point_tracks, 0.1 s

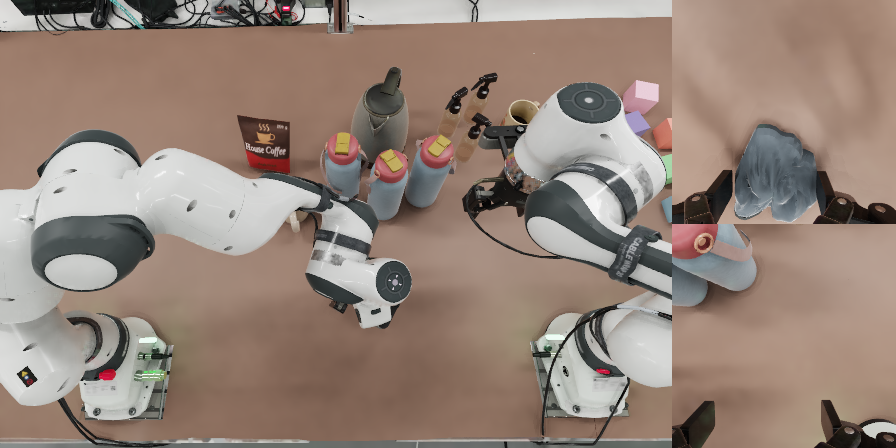R 317 -20 831, 2 36 93, 100 -5 -1, 86. L 16 147 1034, -23 14 96, -50 83 -24, 69. Camera 1036, -2 -36 -93
0: (519.4, 186.8, 0.719)
1: (469.5, 215.1, 0.831)
2: (523.0, 212.7, 0.830)
10: (355.8, 283.3, 0.919)
11: (333.3, 299.4, 1.023)
12: (351.2, 268.1, 1.045)

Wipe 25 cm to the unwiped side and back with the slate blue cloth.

0: (519.5, 186.8, 0.719)
1: (469.6, 215.1, 0.831)
2: (523.0, 212.7, 0.830)
10: (357.0, 283.6, 0.922)
11: (338.3, 293.0, 1.031)
12: (348.2, 275.7, 1.043)
